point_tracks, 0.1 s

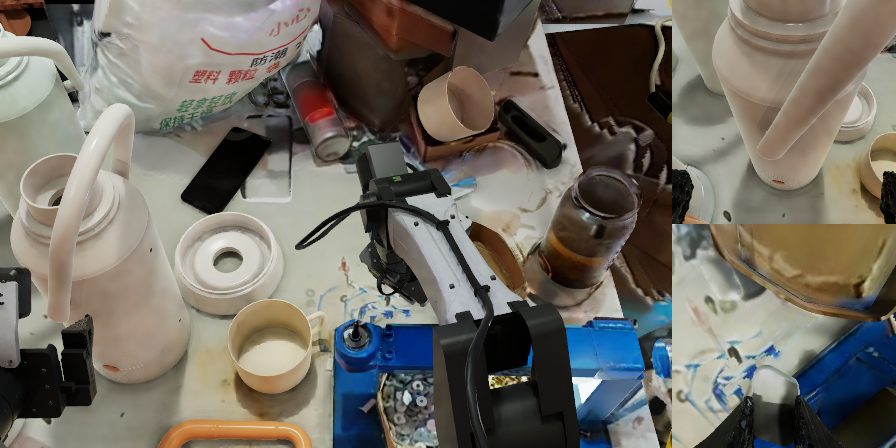R 100 81 907, 18 41 90, 74 54 -39, 21. L -281 98 638, -2 -39 92, 100 -1 2, 94. Camera 886, 0 -57 -82
0: (403.5, 251.3, 0.799)
1: (399.5, 275.8, 0.915)
2: (424.0, 293.8, 0.899)
10: (-24.3, 412.4, 0.527)
11: (96.7, 328.7, 0.639)
12: (-26.5, 329.9, 0.637)

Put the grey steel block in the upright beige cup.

0: (381.1, 237.3, 0.791)
1: (376.8, 266.9, 0.905)
2: (400.0, 279.6, 0.893)
10: (-24.2, 412.4, 0.527)
11: (96.8, 328.7, 0.639)
12: (-26.4, 329.8, 0.636)
